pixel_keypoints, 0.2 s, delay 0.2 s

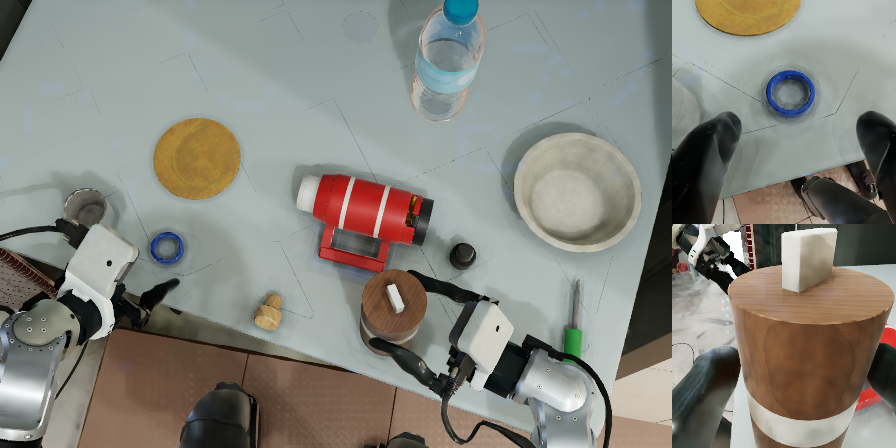R 61 86 844, -86 -44 24, 50 -82 27, 60. L -204 44 922, 42 -38 82, 82 55 -17, 61. Camera 937, 0 -30 -95

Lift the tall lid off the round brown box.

R691701404550654407586557405 L233640500337591500282533500
